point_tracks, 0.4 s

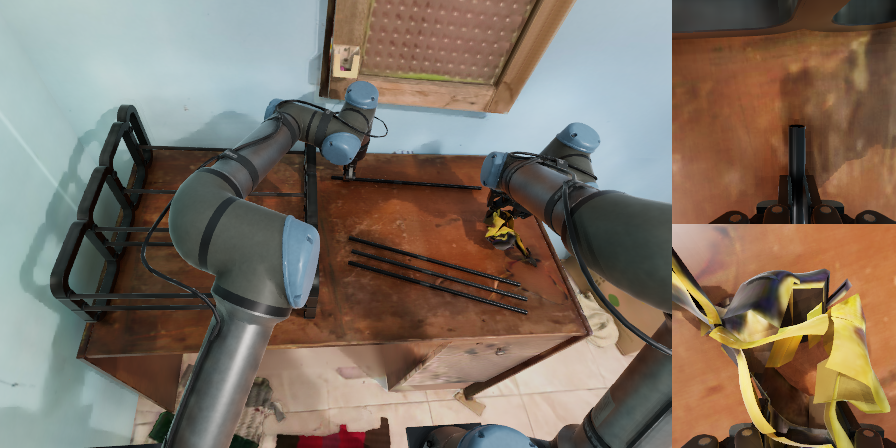R 446 -21 1040, -21 52 82, -95 -32 -5, 45. L 31 -141 1116, -11 48 87, 1 -88 48, 10. Camera 856, 10 -56 -82
0: (525.2, 190.3, 0.942)
1: (508.8, 220.1, 1.042)
2: (486.8, 212.6, 1.039)
10: (352.5, 150.2, 1.012)
11: (346.6, 172.3, 1.124)
12: (346.6, 180.6, 1.109)

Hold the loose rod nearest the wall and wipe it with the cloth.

0: (525.7, 191.0, 0.939)
1: (502.7, 218.6, 1.039)
2: (493.7, 215.5, 1.037)
10: (360.5, 153.8, 1.002)
11: (354.3, 180.2, 1.107)
12: (353.6, 185.4, 1.096)
